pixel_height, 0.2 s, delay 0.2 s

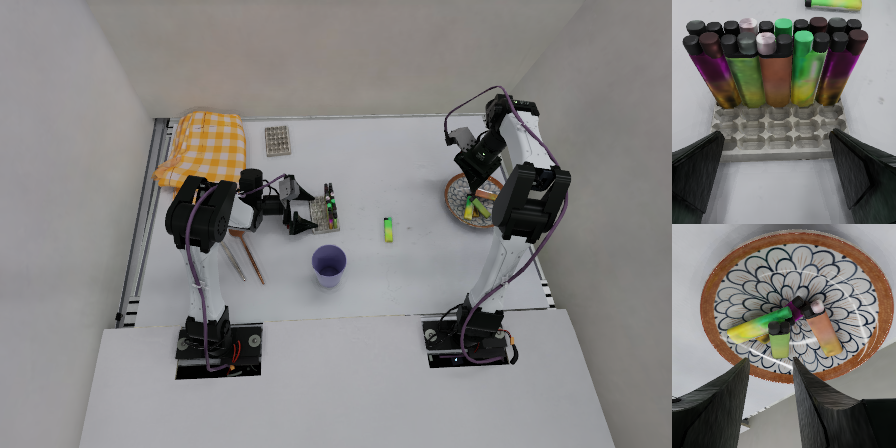R 405 812 560, -14 99 3, 70 7 71, 33. L -55 890 513, 98 17 14, 14 0 -99, 90. Camera 917, 1 88 47, 100 -2 0

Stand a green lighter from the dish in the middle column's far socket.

R476184100500499500503 L312213017497498503499
